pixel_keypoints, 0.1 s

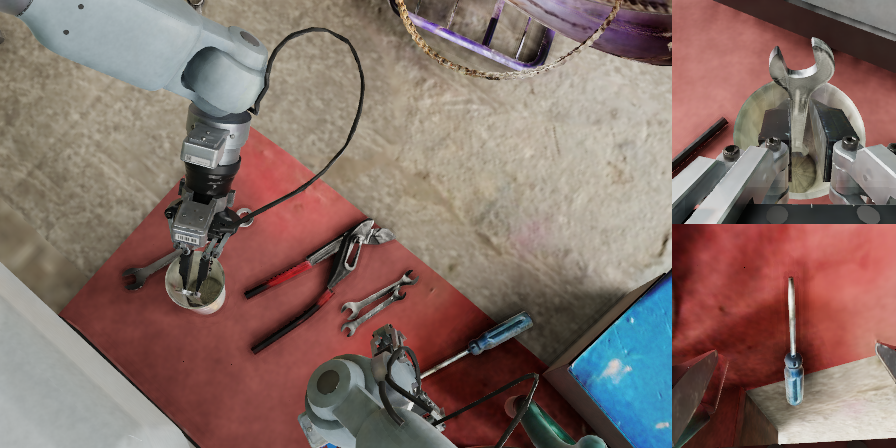R 114 198 1266, 33 4 94, -46 -86 20, 101. L -186 82 1238, -20 88 43, -97 -23 2, 13. Camera 1362, 0 -23 -97

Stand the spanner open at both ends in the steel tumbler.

R561739500609787500563661500 L370482501346599503367606503
